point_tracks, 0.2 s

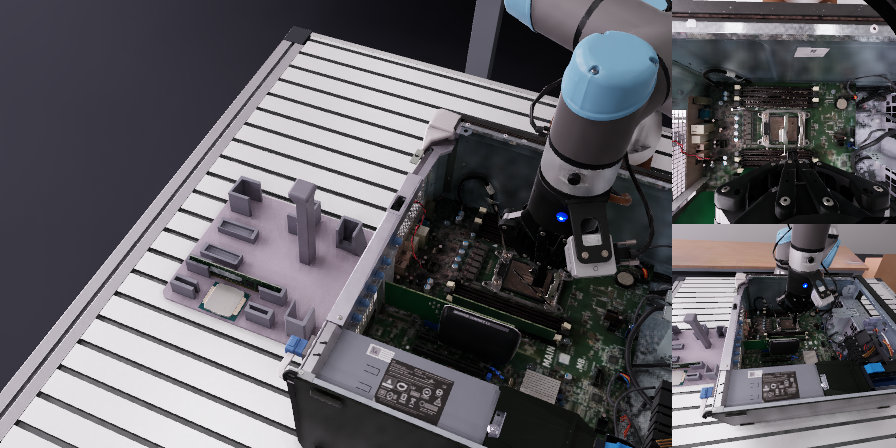R 248 60 913, 0 64 77, 91 31 -27, 0. Camera 828, 0 -64 -77
0: (564.1, 208.0, 0.821)
1: (533.4, 270.8, 0.915)
2: (549.7, 276.2, 0.910)

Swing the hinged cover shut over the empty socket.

0: (549.2, 210.4, 0.833)
1: (520.5, 272.0, 0.927)
2: (536.6, 277.5, 0.922)
